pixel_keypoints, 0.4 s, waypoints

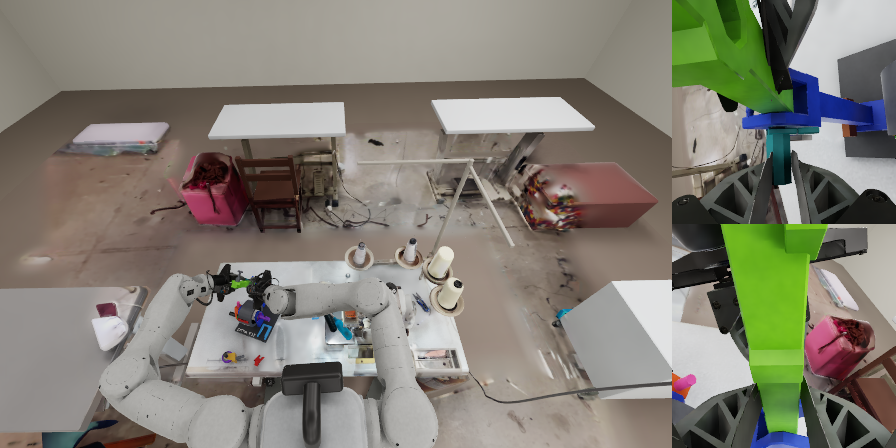R -349 236 1113, -72 -11 69, 29 -95 15, 24. L -380 235 1164, 56 6 82, -23 97 8, 15. Camera 1216, -2 -66 -75

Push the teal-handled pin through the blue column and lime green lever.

R430600500412594501415582499 L384590501409588500410581501
